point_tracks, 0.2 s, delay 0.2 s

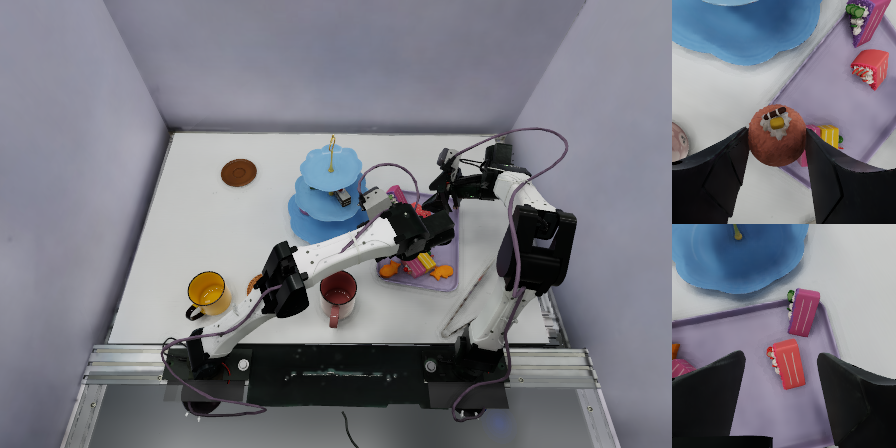R 252 -76 1000, -84 -6 54, 37 -79 49, 68. L 119 40 912, -20 -18 96, 85 -52 8, 51. Camera 933, 2 -52 -86
0: (474.2, 197.0, 0.935)
1: (424.2, 208.5, 0.978)
2: (432.2, 184.3, 1.022)
10: (402.2, 252.4, 0.796)
11: (396.1, 232.5, 0.915)
12: (372.0, 247.4, 0.909)

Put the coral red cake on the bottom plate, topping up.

0: (471.0, 198.1, 1.001)
1: (426.4, 216.1, 1.023)
2: (426.4, 191.1, 1.070)
10: (392.0, 279.8, 0.900)
11: (376.9, 242.4, 0.978)
12: (366.4, 246.1, 0.973)
